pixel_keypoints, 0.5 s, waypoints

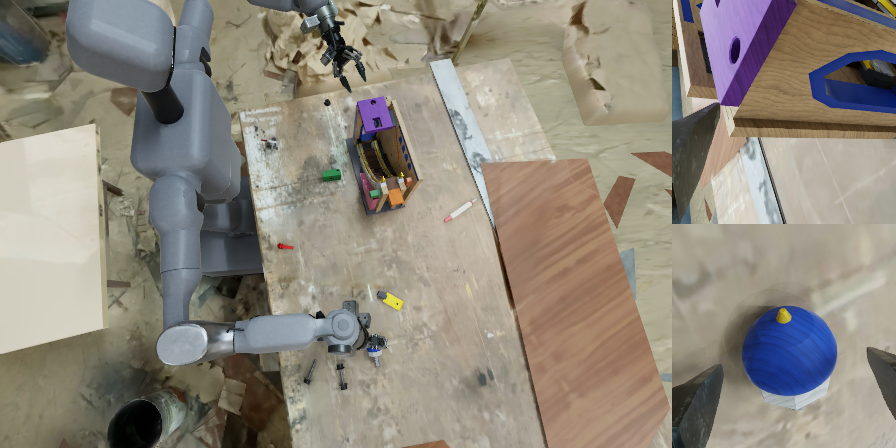R 123 406 974, 38 49 79, 93 -18 -33, 74. L 73 -471 1013, 49 83 26, -51 3 86, 87. Camera 1088, 1 -26 -96

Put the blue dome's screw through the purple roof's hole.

R527675516523686516553684514 L504244500512305504532283495
